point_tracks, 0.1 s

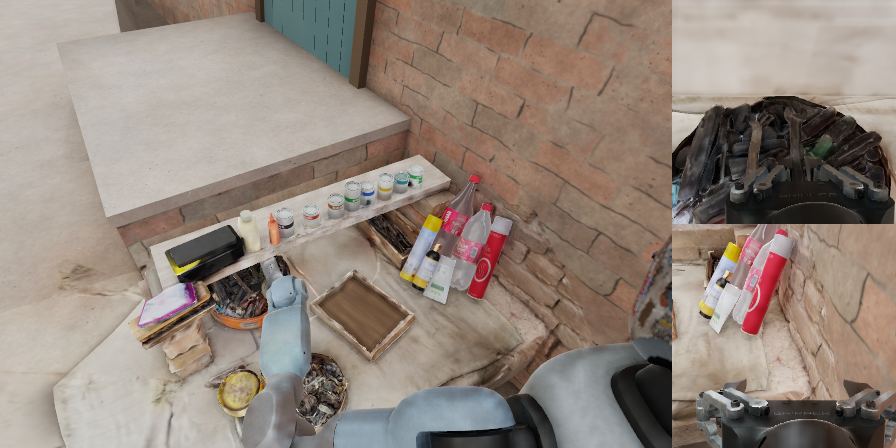R 679 282 969, -28 -11 95, 94 -22 25, 104. L -249 166 1248, -44 -3 90, 84 -36 40, 16. Camera 1099, 1 -72 -69
0: (664.8, 360.6, 0.854)
1: (592.7, 346.5, 0.953)
2: (631.4, 331.6, 0.984)
10: (268.1, 283.0, 1.140)
11: (262.6, 274.2, 1.255)
12: (252.1, 279.0, 1.240)

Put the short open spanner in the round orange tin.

10: (268.0, 283.7, 1.144)
11: (260.3, 276.1, 1.256)
12: (254.5, 278.7, 1.248)
